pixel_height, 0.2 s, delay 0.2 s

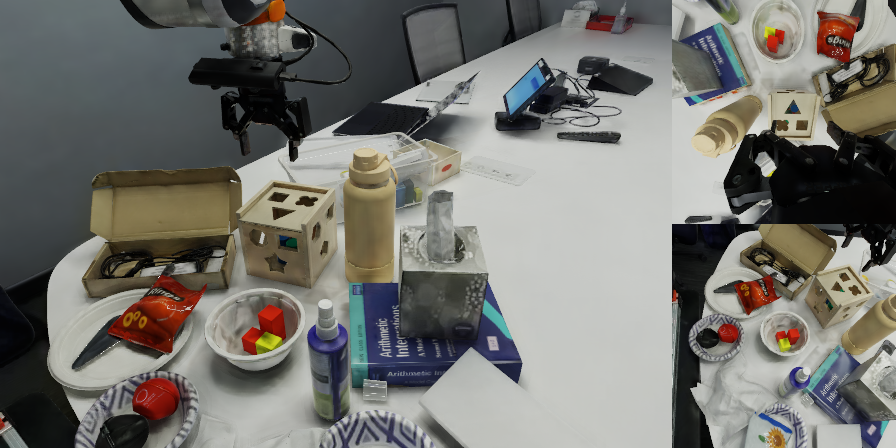R -124 313 724, 0 100 0, -94 0 34, 87. Camera 558, -2 53 85, 100 4 0

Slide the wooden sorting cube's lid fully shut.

done
